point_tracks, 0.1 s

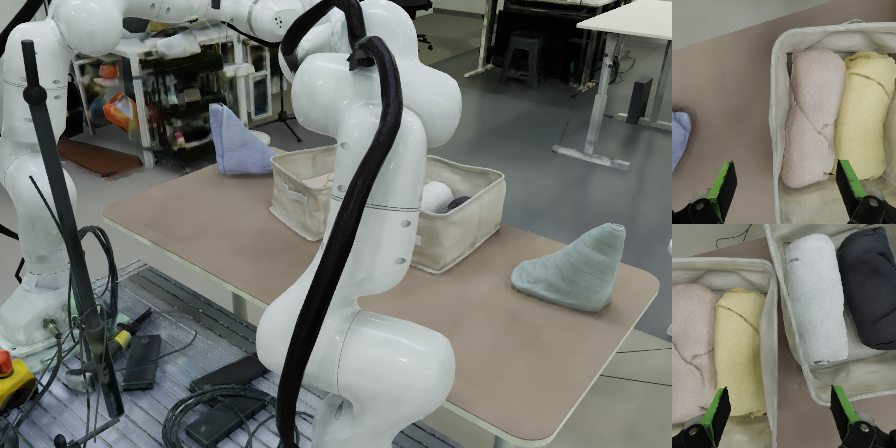R 65 -178 1425, 27 76 59, 59 36 -72, 87. L -38 -258 1588, 13 85 52, 58 36 -73, 87. Camera 732, 0 -88 -47
0: (351.7, 96.5, 1.353)
1: (350.8, 137.5, 1.463)
2: (380.8, 150.4, 1.386)
10: (313.6, 73.1, 1.526)
11: (333.1, 125.3, 1.549)
12: (309.0, 115.0, 1.627)

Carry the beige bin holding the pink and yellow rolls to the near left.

0: (344.9, 100.9, 1.360)
1: (345.0, 140.4, 1.472)
2: (373.7, 154.4, 1.395)
10: (312.8, 72.5, 1.537)
11: (331.0, 124.7, 1.562)
12: (307.1, 113.4, 1.639)
